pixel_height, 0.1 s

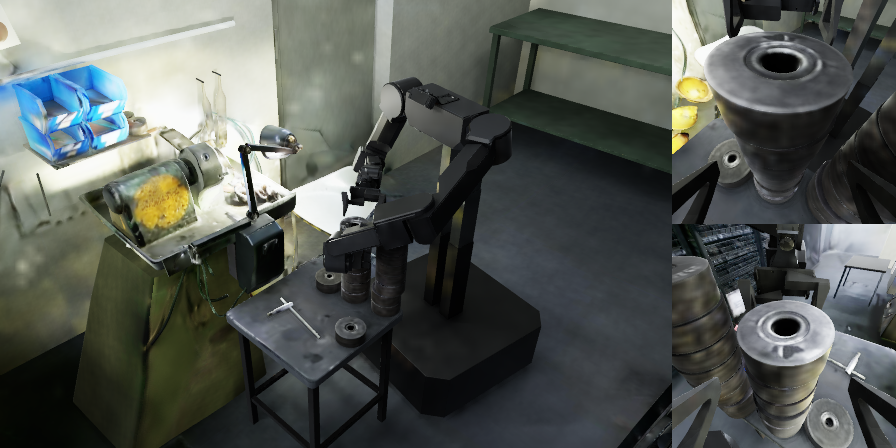R 77 1052 1590, -23 33 -91, -97 1 25, 100. L 48 1101 1462, 26 42 87, 96 -7 -25, 99. Camera 1332, 0 56 83, 100 0 0

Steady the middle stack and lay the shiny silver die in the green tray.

R359217277500500500500 L352250228499500500500
